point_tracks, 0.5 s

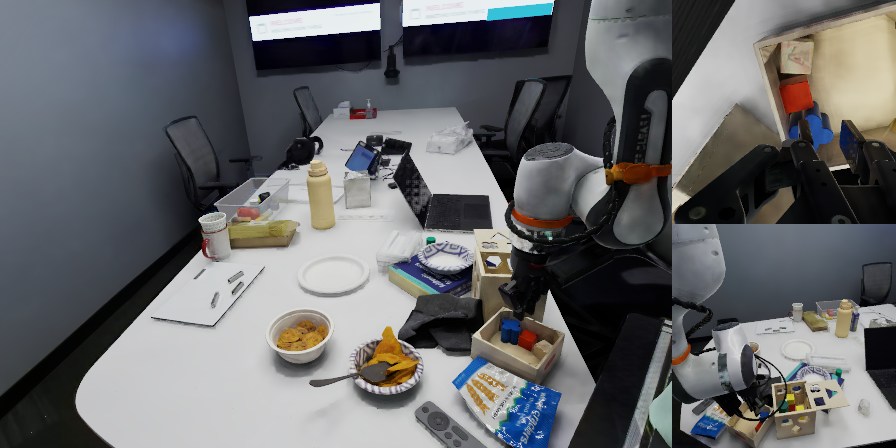R 386 179 782, 12 87 47, -89 31 -34, 27. Camera 626, -8 -90 -42
0: (531.2, 263.2, 0.725)
1: (532.4, 306.9, 0.790)
2: (515.8, 315.9, 0.774)

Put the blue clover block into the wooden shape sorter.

0: (529.8, 267.4, 0.732)
1: (532.0, 310.9, 0.796)
2: (514.9, 319.7, 0.780)
